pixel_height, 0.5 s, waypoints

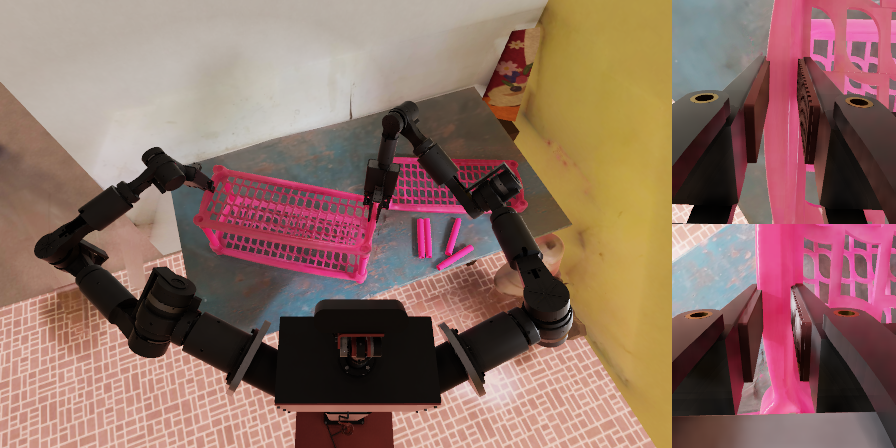R 129 1134 635, -7 96 -27, -98 -1 21, 16. L -439 1129 745, 7 93 35, 98 1 -20, 16. Camera 1408, 0 88 47, 100 0 0

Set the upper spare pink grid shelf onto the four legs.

R373218265500501500484 L209190271500500500484
